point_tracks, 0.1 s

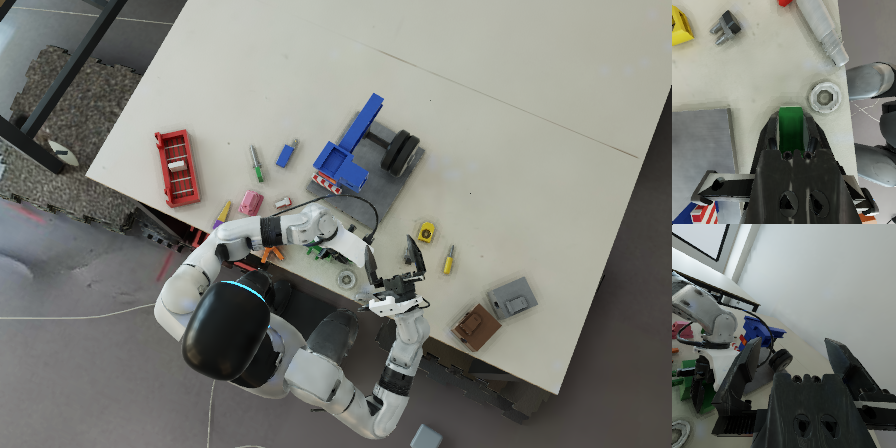R 101 41 1178, -28 -96 0, 85 -24 -47, 84. L 32 73 1397, 41 48 78, -56 80 -19, 26. Camera 1398, 0 -23 -97
0: (405.6, 305.4, 1.178)
1: (364.9, 251.4, 1.202)
2: (413.1, 239.2, 1.154)
10: (327.5, 231.7, 1.304)
11: (344.2, 264.4, 1.393)
12: (355.5, 248.0, 1.402)

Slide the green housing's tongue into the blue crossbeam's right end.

0: (399.3, 304.5, 1.176)
1: (357.3, 251.0, 1.193)
2: (405.4, 239.2, 1.144)
10: (327.5, 231.6, 1.304)
11: (347.4, 259.7, 1.396)
12: (352.3, 252.5, 1.399)
